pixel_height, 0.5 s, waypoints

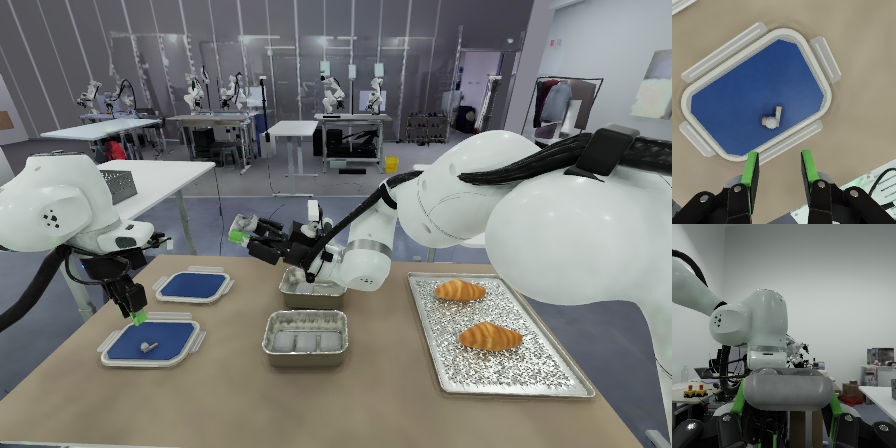R -205 279 546, -89 -44 -11, -13 0 99, 60. L -429 453 479, 7 100 -1, 86 -6 -51, 36. Camera 575, 0 44 90, 100 -1 0

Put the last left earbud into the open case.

R237228296500500500459 L136335066502520507501
